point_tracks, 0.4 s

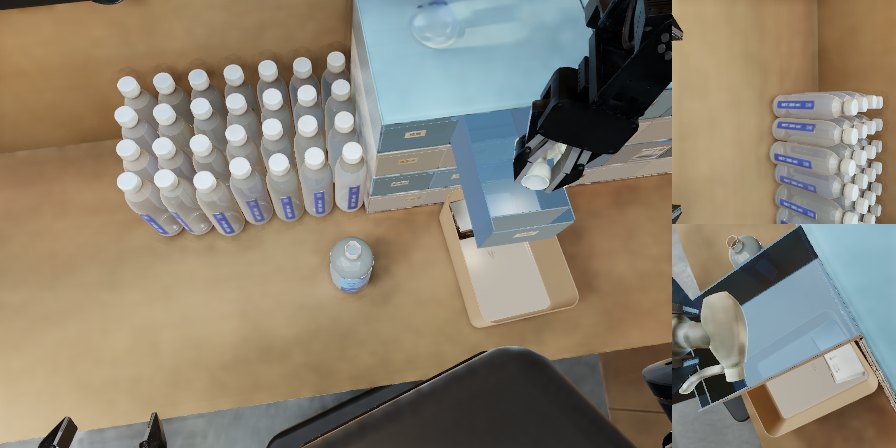R 234 -59 531, -12 53 84, 94 32 -8, 30. L -287 246 603, -1 -59 80, 100 -6 -3, 107. Camera 844, 0 -34 -94
0: (599.3, 93.3, 0.430)
1: (516.5, 166.3, 0.533)
2: (558.7, 179.9, 0.529)
10: (78.5, 510.2, 0.506)
11: (166.1, 408.2, 0.601)
12: (71.7, 412.6, 0.605)

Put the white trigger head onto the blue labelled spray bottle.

0: (620.1, 111.3, 0.419)
1: (535.5, 185.8, 0.518)
2: (551.7, 193.8, 0.516)
10: (91.5, 495.9, 0.520)
11: (180.0, 401.0, 0.610)
12: (89.0, 398.3, 0.619)
